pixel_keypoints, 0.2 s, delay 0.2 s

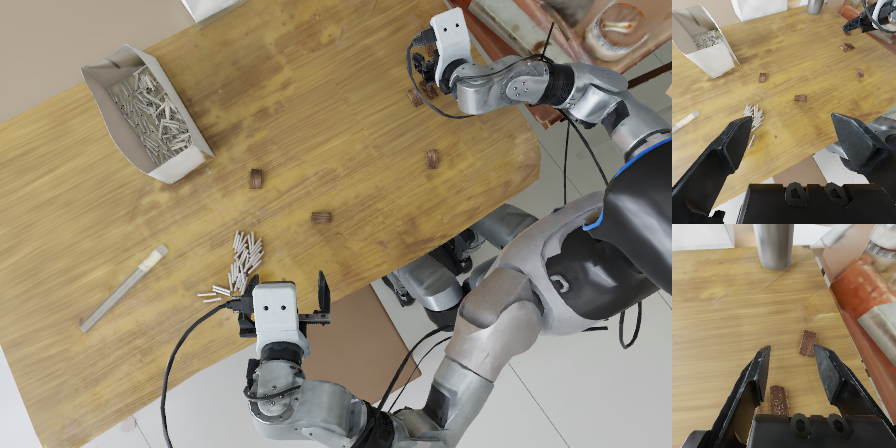R 161 -304 758, -28 -63 72, 93 -37 3, 46. L -66 77 593, -1 -70 71, 100 -3 -2, 82. Camera 742, -1 -15 -99

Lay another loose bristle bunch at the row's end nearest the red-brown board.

R624262493579233497611218496 L445703500
